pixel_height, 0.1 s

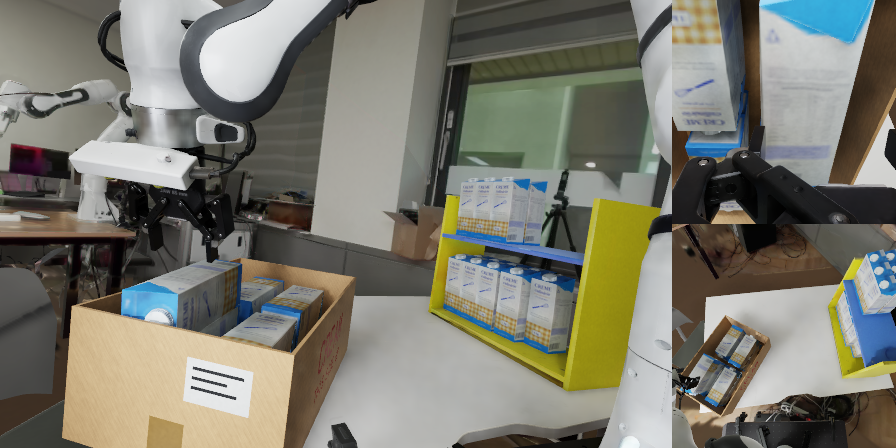R -215 112 529, 3 94 35, -99 -3 17, 87. Camera 359, 1 7 100, 99 -12 0

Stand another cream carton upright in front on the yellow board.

R184267233502502495501
